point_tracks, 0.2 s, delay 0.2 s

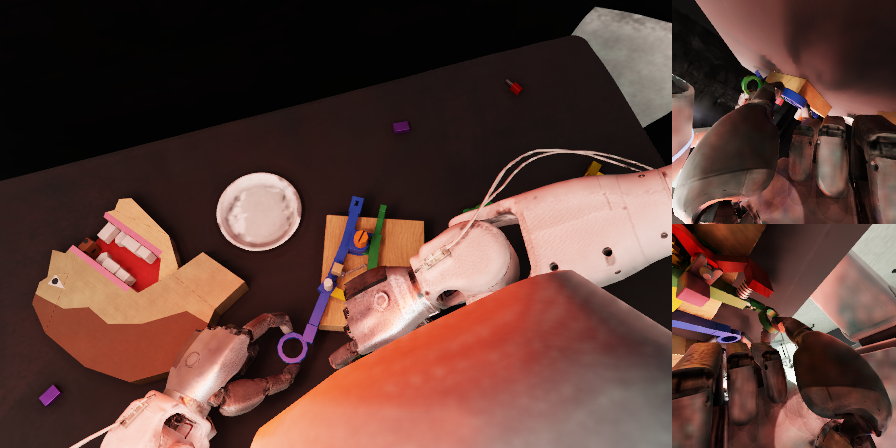R 38 185 701, -13 64 76, 99 17 3, 6, tips -45 -86 191, -46 -103 194, -28 -77 96, -8 -81 89, 9 -88 81. L -68 176 741, 70 5 72, -22 -93 28, 38, tips -56 69 196, -54 119 197, -29 79 95, -10 81 92, 9 87 82. Camera 801, 0 -37 -93
0: (382.8, 318.7, 0.610)
1: (355.1, 362.6, 0.701)
2: (374.9, 365.9, 0.702)
3: (-0.045, -0.086, 0.191)
4: (-0.046, -0.103, 0.194)
5: (-0.028, -0.077, 0.096)
6: (-0.008, -0.081, 0.089)
7: (0.009, -0.088, 0.081)
10: (213.2, 362.0, 0.655)
11: (283.2, 329.4, 0.749)
12: (291.5, 371.3, 0.732)
13: (-0.056, 0.069, 0.196)
14: (-0.054, 0.119, 0.197)
15: (-0.029, 0.079, 0.095)
16: (-0.010, 0.081, 0.092)
17: (0.009, 0.087, 0.082)

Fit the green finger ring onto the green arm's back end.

0: (383.4, 314.2, 0.611)
1: (358.0, 358.9, 0.702)
2: (372.9, 361.4, 0.703)
3: (-0.046, -0.086, 0.191)
10: (213.1, 362.0, 0.655)
11: (285.9, 343.0, 0.743)
12: (288.7, 357.3, 0.738)
